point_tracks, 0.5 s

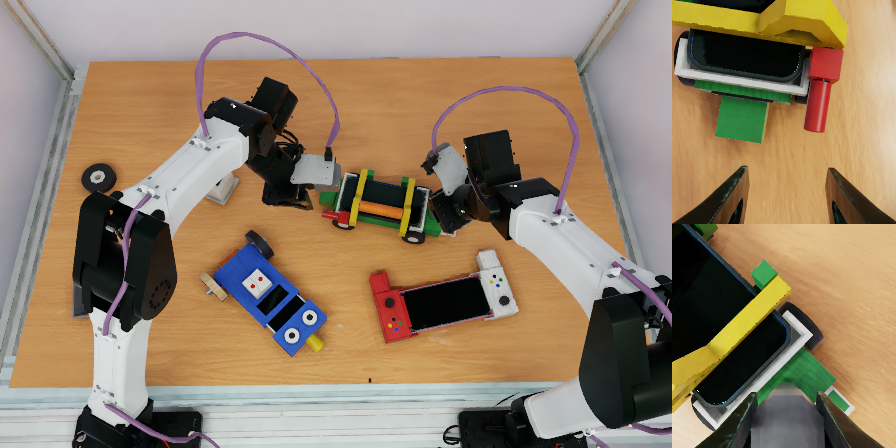R 185 -39 863, -27 -4 96, 85 -49 22, 30. L -50 -50 869, 45 40 80, -9 91 -40, 40. Camera 863, 1 -40 -92
0: (476.0, 201.9, 0.747)
1: (428.1, 208.9, 0.858)
2: (450.4, 195.6, 0.868)
10: (270.9, 162.8, 0.773)
11: (306.2, 211.1, 0.857)
12: (310.0, 181.6, 0.881)

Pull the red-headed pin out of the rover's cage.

0: (460.6, 173.1, 0.759)
1: (416.0, 187.5, 0.867)
2: (429.0, 175.2, 0.877)
10: (258.1, 191.6, 0.730)
11: (302.5, 222.6, 0.826)
12: (295.5, 199.0, 0.843)
